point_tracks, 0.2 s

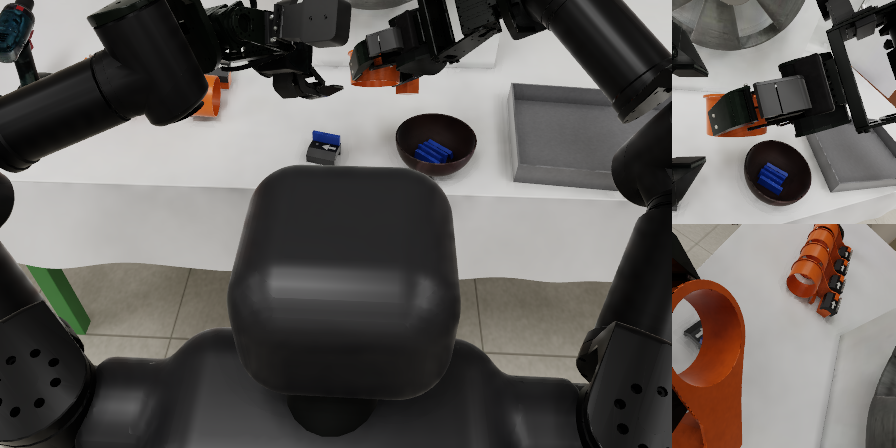R 55 -227 918, -57 21 80, 81 -6 59, 75. L -2 -231 857, 63 -6 77, 0 100 7, 69. Camera 685, -2 -68 -74
0: (425.7, 40.0, 0.822)
1: (347.2, 72.9, 0.890)
2: (395.2, 78.1, 0.946)
10: (274.8, 47.9, 0.764)
11: (334.5, 93.8, 0.860)
12: (334.4, 30.3, 0.854)

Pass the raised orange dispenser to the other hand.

0: (425.9, 40.0, 0.822)
1: (358.2, 73.8, 0.902)
2: (385.5, 76.9, 0.933)
10: (279.9, 50.4, 0.774)
11: (339.0, 94.6, 0.870)
12: (338.5, 31.5, 0.862)
